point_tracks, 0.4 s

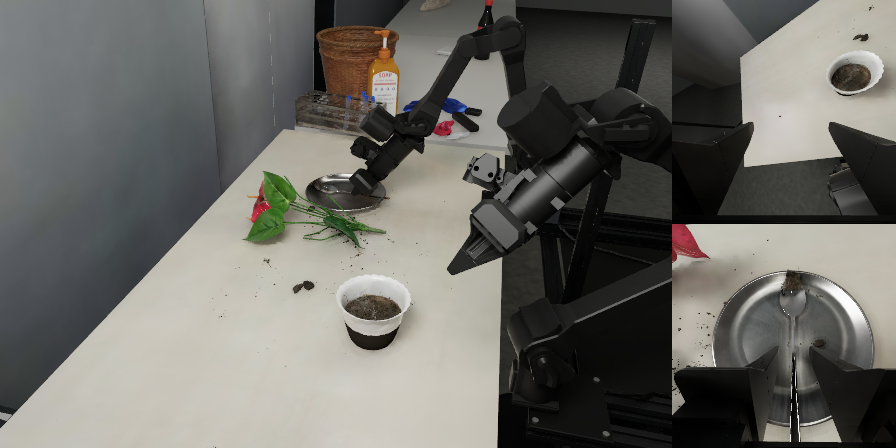R 56 -87 1394, -55 55 63, 43 -45 78, 34. L 161 48 702, -66 68 31, 40 -3 92, 86. Camera 669, 0 -86 -51
0: (388.2, 158.6, 1.319)
1: (354.2, 193.2, 1.373)
2: (363.0, 184.4, 1.416)
10: (539.2, 195.6, 0.664)
11: (472.5, 259.1, 0.750)
12: (456.1, 267.0, 0.653)

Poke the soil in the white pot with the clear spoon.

0: (385.6, 159.9, 1.323)
1: (351.7, 194.4, 1.377)
2: (360.4, 185.5, 1.420)
10: (539.2, 195.6, 0.665)
11: (472.5, 259.1, 0.751)
12: (456.0, 267.0, 0.654)
